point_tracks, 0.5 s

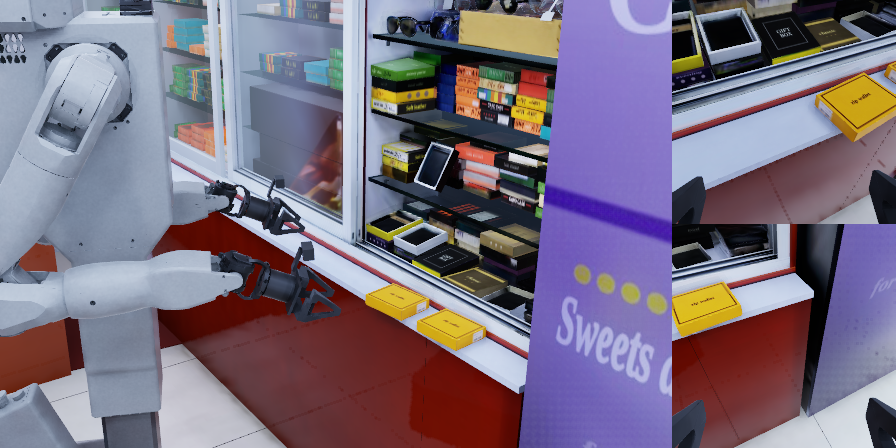R -9 159 1571, 92 30 27, 15 36 -92, 89. L -100 -2 2019, 91 31 26, 16 32 -93, 89. Base. Camera 883, 0 -94 -34
0: (276.6, 285.2, 1.539)
1: (327.6, 289.7, 1.621)
2: (335.5, 313.7, 1.521)
10: (255.4, 208.6, 1.988)
11: (300.5, 229.9, 1.968)
12: (296.0, 216.7, 2.070)
base: (0.000, 0.000, 0.000)

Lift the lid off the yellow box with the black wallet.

base: (0.013, -0.022, 0.030)
